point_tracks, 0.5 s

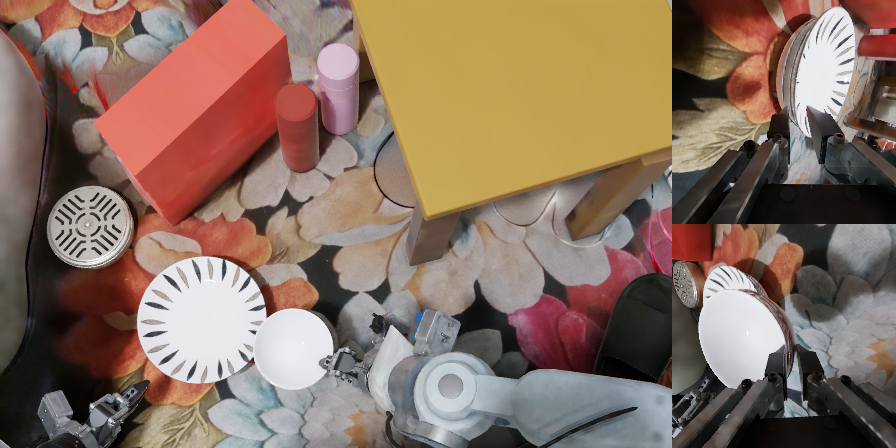R -14 197 1172, -50 4 87, 78 46 43, 11. L -282 240 1215, 42 -39 82, 39 -74 -55, 17. Camera 1332, 0 -28 -96
0: (372.2, 374.7, 1.068)
1: (317.6, 360.3, 1.165)
2: (334.9, 368.8, 1.179)
10: (87.3, 438.2, 1.116)
11: (145.6, 380.8, 1.205)
12: (138.8, 396.8, 1.225)

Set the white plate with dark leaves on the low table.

0: (372.2, 374.7, 1.068)
1: (320.6, 361.8, 1.168)
2: (331.8, 367.3, 1.176)
10: (108.9, 419.6, 1.154)
11: (163.7, 365.6, 1.242)
12: (157.0, 380.9, 1.262)
